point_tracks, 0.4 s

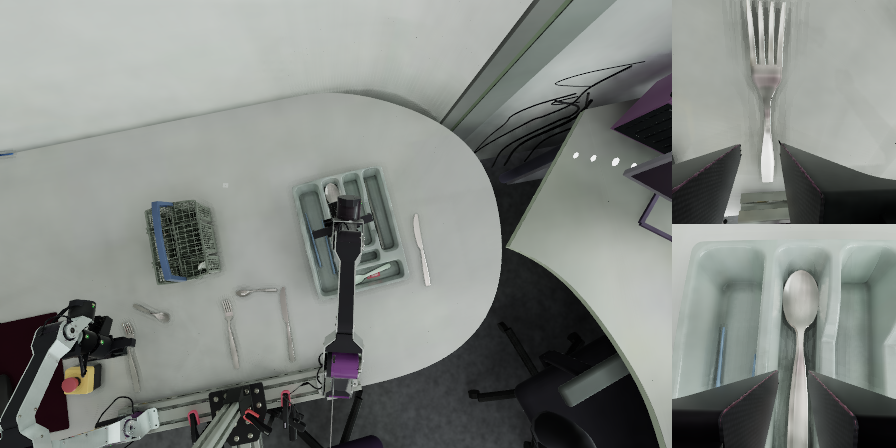R 9 -14 1008, -11 -23 97, 95 -30 4, 23. L -631 378 1005, 8 51 86, 98 -18 1, 25. Camera 1094, 0 -10 -99
0: (344.5, 229.3, 0.892)
1: (332.0, 221.4, 1.007)
2: (346.0, 217.0, 1.009)
10: (90.9, 345.3, 0.902)
11: (127.2, 352.2, 1.005)
12: (111.7, 355.2, 1.004)

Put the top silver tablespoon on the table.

0: (344.6, 229.2, 0.892)
1: (332.3, 221.2, 1.007)
2: (346.0, 217.0, 1.009)
10: (66.4, 353.8, 0.849)
11: (108.3, 353.1, 0.961)
12: (92.0, 356.8, 0.960)
